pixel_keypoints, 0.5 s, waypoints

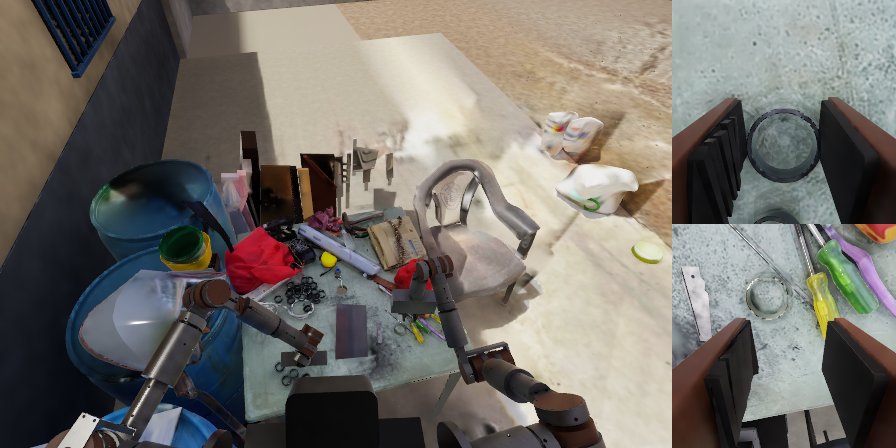R 260 329 1244, 2 67 74, 100 2 -4, 31. L -102 474 1234, -1 36 93, 100 -3 2, 32. Camera 1256, -2 -68 -73

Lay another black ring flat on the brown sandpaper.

R577612500567637500578638500 L480676497490680495478678499
